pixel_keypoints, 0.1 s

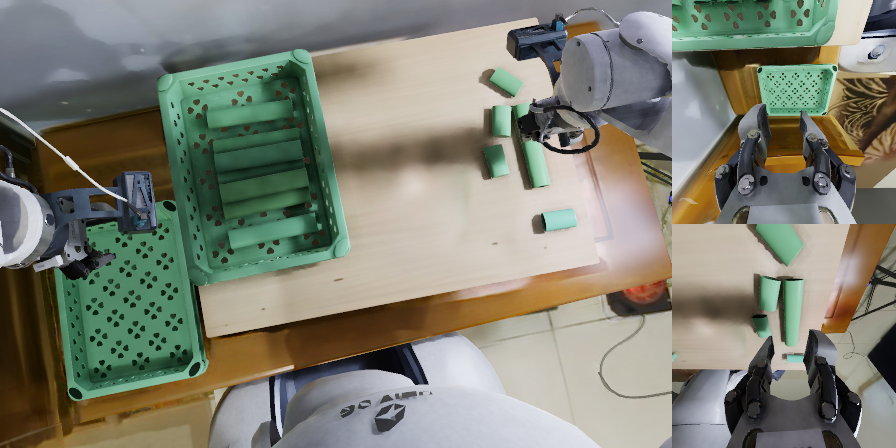R 287 -129 871, -1 11 99, 98 -20 3, 42. L -295 21 791, 21 11 97, 20 97 -15, 40. Camera 1153, 0 -15 -99

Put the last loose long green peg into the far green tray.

R734336532680379528724367527 L208510500273561499267488500
